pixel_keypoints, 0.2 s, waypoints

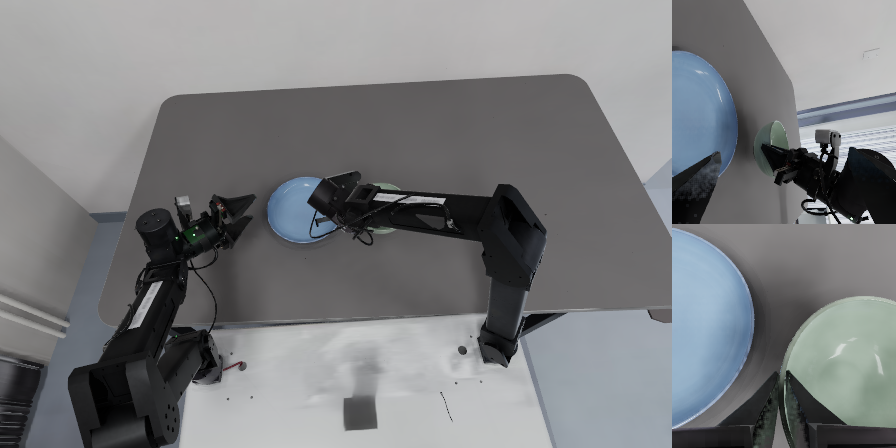R 44 -31 888, 7 -11 99, 97 -22 -9, 5. L -181 -31 778, 73 -51 45, 26 -41 -87, 89. Camera 843, -2 -48 -88

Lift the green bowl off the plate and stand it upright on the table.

R517494517516487514524484514 L361523495415458493410493500
